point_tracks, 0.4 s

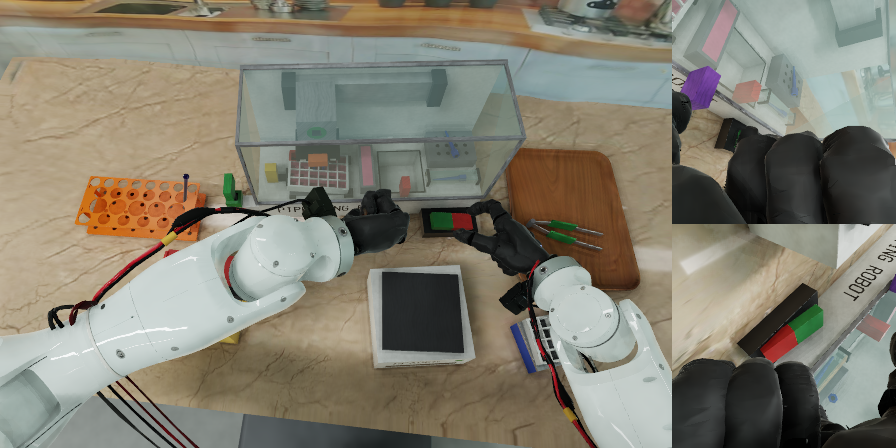R 223 20 763, -88 -10 46, -44 51 -73, 69, tips -53 -97 188, -34 -191 208, -24 -119 108, -11 -113 98, 0 -120 88. L 64 -26 709, -5 -50 86, 100 -6 3, 42, tips -52 127 201, -40 173 197, -32 128 106, -16 126 95, -5 130 83. Camera 777, 1 -41 -91
0: (543.6, 244.1, 0.708)
1: (472.4, 222.3, 0.796)
2: (460.5, 250.1, 0.731)
3: (-0.053, -0.097, 0.188)
4: (-0.034, -0.191, 0.208)
5: (-0.024, -0.119, 0.108)
6: (-0.011, -0.113, 0.098)
7: (0.000, -0.120, 0.088)
10: (387.4, 249.3, 0.605)
11: (395.5, 206.7, 0.710)
12: (356.5, 208.9, 0.708)
13: (-0.052, 0.127, 0.201)
14: (-0.040, 0.173, 0.197)
15: (-0.032, 0.128, 0.106)
16: (-0.016, 0.126, 0.095)
17: (-0.005, 0.130, 0.083)

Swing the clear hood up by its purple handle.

0: (548.7, 245.4, 0.709)
1: (476.9, 223.5, 0.797)
2: (465.6, 251.3, 0.731)
10: (388.1, 253.0, 0.616)
11: (396.3, 209.4, 0.719)
12: (358.2, 211.0, 0.717)
